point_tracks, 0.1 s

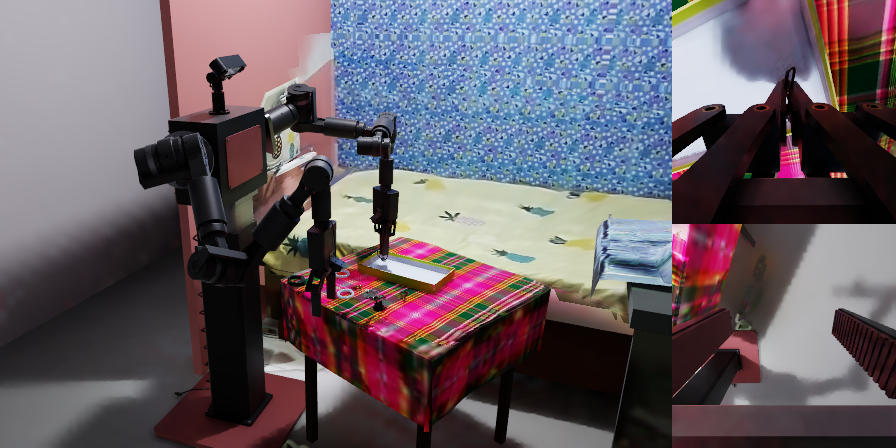R -29 209 1498, 2 94 34, -35 32 -88, 86. L 164 90 2050, 0 94 34, -57 -28 78, 3. Camera 847, 0 -94 -34
0: (323.0, 263.5, 1.457)
1: (331.8, 298.6, 1.544)
2: (316.4, 317.5, 1.451)
10: (385.0, 217.2, 2.009)
11: (382.0, 249.3, 2.059)
12: (386.2, 251.5, 2.041)

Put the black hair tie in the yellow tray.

0: (323.1, 263.5, 1.457)
1: (331.8, 298.5, 1.544)
2: (316.5, 317.5, 1.451)
10: (384.9, 218.0, 2.010)
11: (382.3, 250.3, 2.059)
12: (385.9, 252.1, 2.043)
